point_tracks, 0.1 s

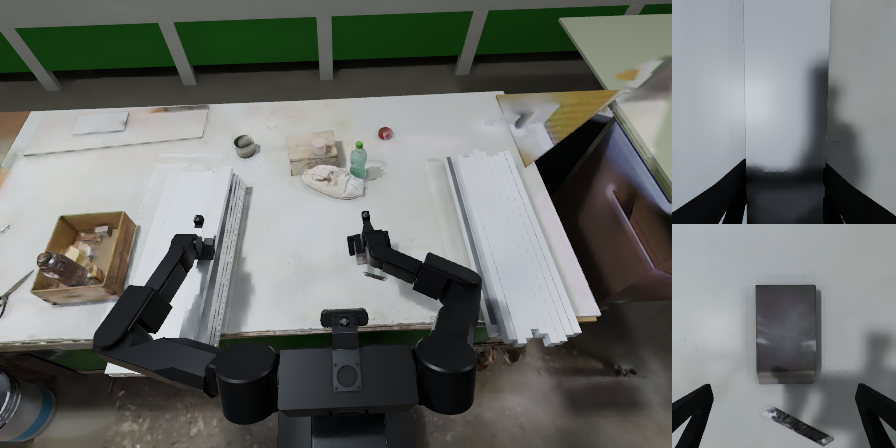R 109 74 1345, -5 15 99, 99 -15 7, 97. L -441 95 1279, 2 22 98, 100 0 -2, 45. Camera 1273, -2 -55 -84
0: (371.4, 241.3, 1.227)
1: (350.5, 247.1, 1.341)
2: (382.6, 242.2, 1.349)
10: (192.6, 246.3, 1.162)
11: (215.9, 252.1, 1.279)
12: (197.0, 252.0, 1.280)

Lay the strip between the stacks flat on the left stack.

0: (371.4, 241.3, 1.227)
1: (350.3, 247.2, 1.341)
2: (382.7, 242.3, 1.350)
10: (182.8, 247.2, 1.167)
11: (200.0, 252.1, 1.284)
12: (194.2, 252.2, 1.284)
